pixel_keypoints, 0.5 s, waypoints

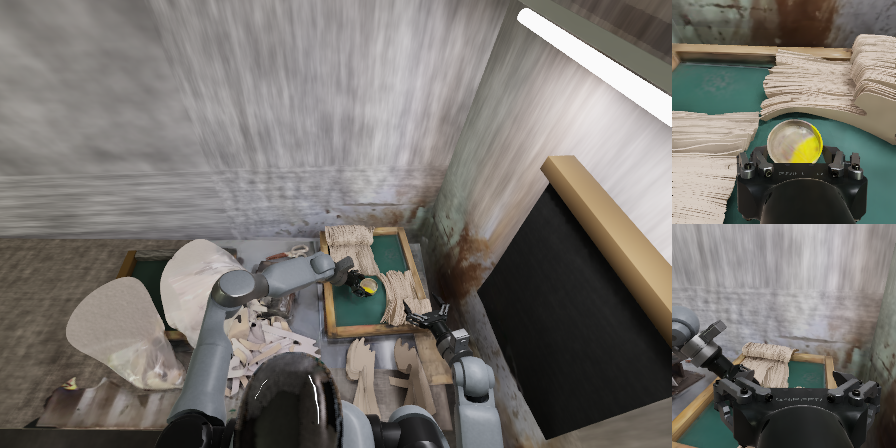R 271 240 1058, -27 -54 80, 96 -20 19, 102. L 135 264 1325, 65 37 67, 22 74 -63, 72. Camera 1231, 2 -65 -76

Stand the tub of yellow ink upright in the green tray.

L514582500535606503530581497
